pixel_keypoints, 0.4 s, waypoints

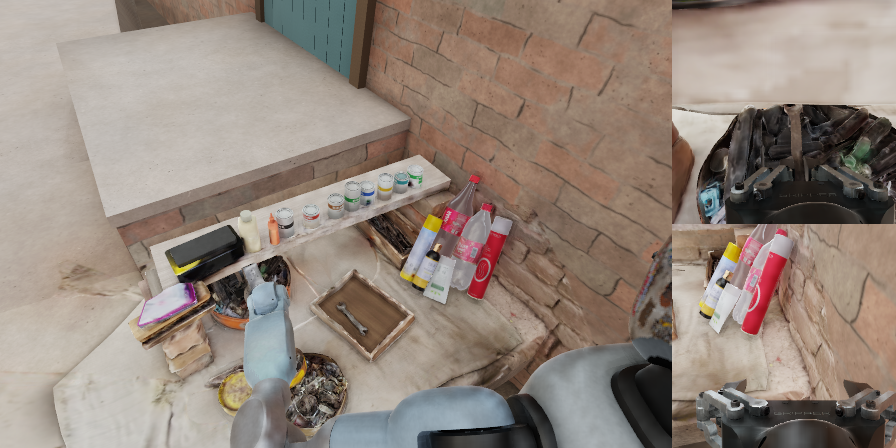R 679 282 969, -28 -11 95, 94 -22 25, 104. L -293 181 1231, -44 -3 90, 84 -36 40, 12. Camera 1099, 1 -72 -69

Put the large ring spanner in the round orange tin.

L416597501415581504399593497
